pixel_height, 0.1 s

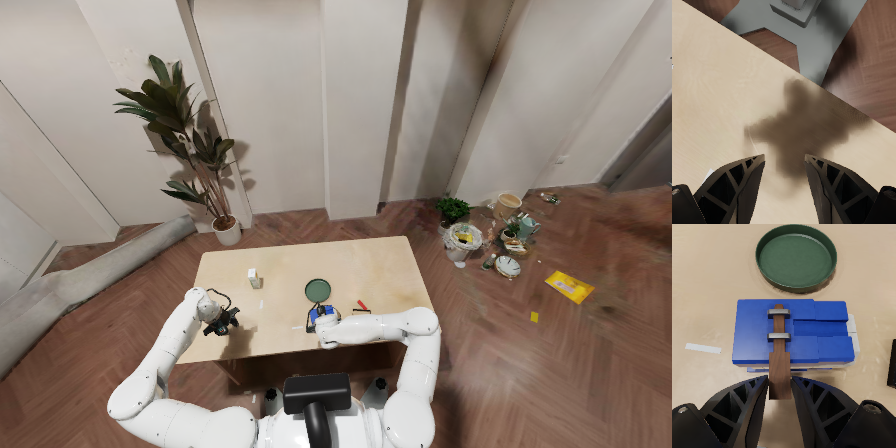R -60 1162 495, -14 86 48, 96 0 29, 16. L -436 1132 465, 17 99 3, -78 15 -61, 30. Camera 1257, 0 73 68, 100 0 0

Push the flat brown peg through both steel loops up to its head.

R322323095500500500484 L232329125500500500499
